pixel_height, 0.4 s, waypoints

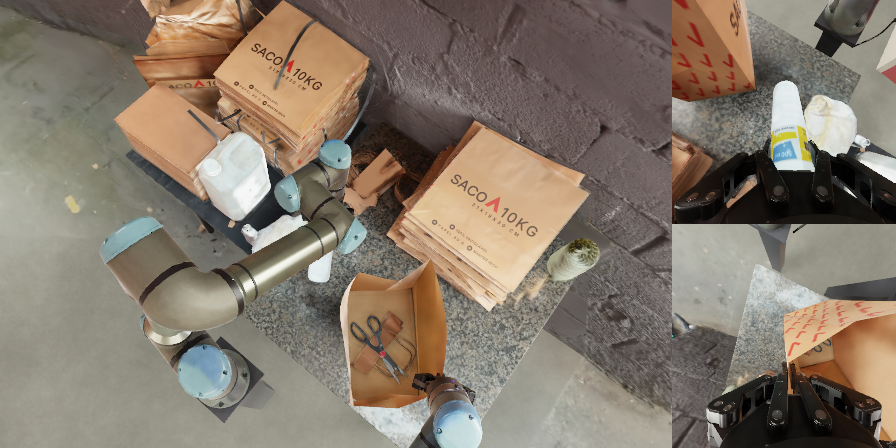R 226 1205 92, 9 94 33, -96 0 28, 6. L -32 1377 506, -10 97 -23, -99 -7 15, 59. Camera 1499, 0 94 35, 100 0 0

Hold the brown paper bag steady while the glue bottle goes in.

R440379293500500500494 L323212252500448498460
